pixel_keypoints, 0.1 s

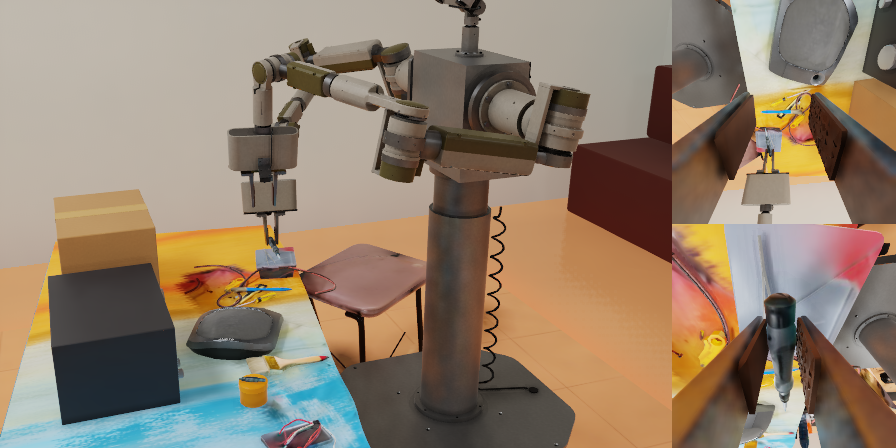R -180 45 2212, 4 99 14, 97 -7 23, 19. L -164 -56 1787, -4 87 50, -98 6 -18, 39. Camera 894, 0 -94 -34

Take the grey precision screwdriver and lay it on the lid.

R440462516438525517446525515 L428391500414464500442462500
